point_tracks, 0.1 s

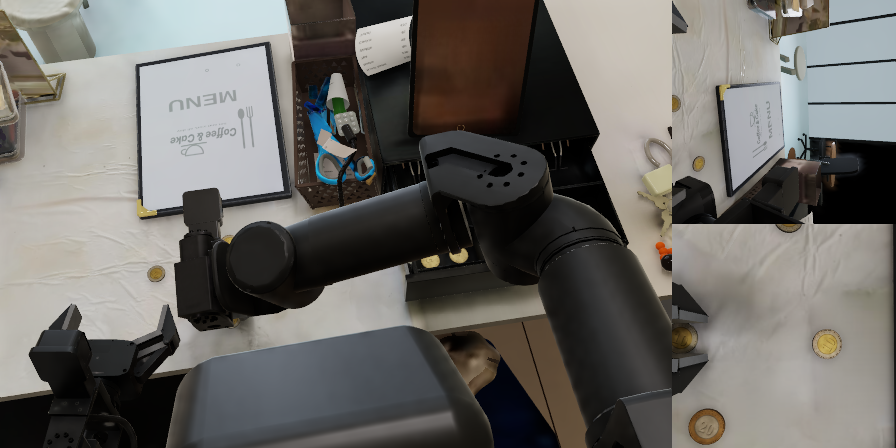R -151 124 937, 0 32 95, 99 -14 5, 25. L -261 96 818, 2 -71 70, 100 0 -3, 107. Camera 891, -2 -48 -88
0: (215.5, 293.2, 0.823)
1: (213.9, 313.9, 0.936)
2: (245.6, 309.1, 0.938)
10: (98.9, 387.7, 0.734)
11: (175.8, 301.7, 0.816)
12: (74.6, 301.6, 0.820)

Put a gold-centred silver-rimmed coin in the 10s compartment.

0: (216.7, 293.3, 0.823)
1: (223.9, 313.3, 0.936)
2: (238.0, 311.2, 0.937)
